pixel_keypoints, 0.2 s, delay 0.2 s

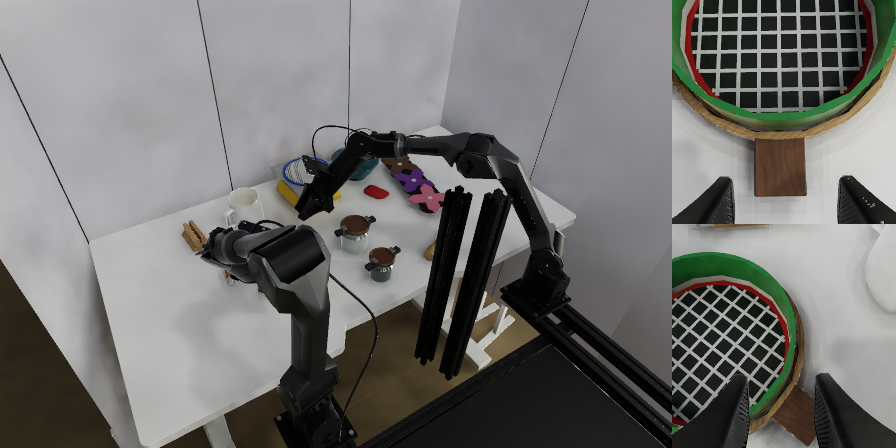R -83 -32 1159, -66 68 32, -28 -62 73, 28. L -164 120 1053, 19 35 92, 92 25 -29, 44. Camera 848, 0 -75 -66

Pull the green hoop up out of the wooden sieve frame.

R491440510460496513457482509 L406560500440588499412575501
